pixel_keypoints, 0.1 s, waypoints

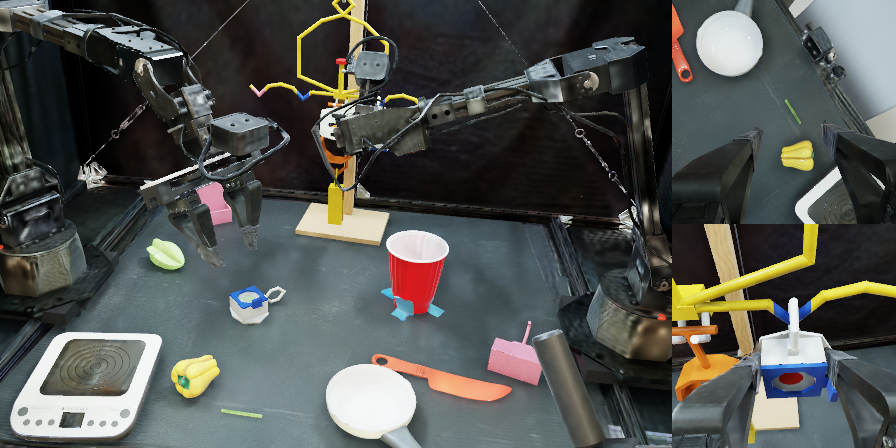R 69 -167 1078, 21 -22 95, 98 13 -18, 45. L -119 30 735, 36 92 15, -62 36 -70, 44. Camera 618, 4 -88 -47

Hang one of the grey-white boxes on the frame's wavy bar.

R520373507527362503538364510 L358395500376556498419522502
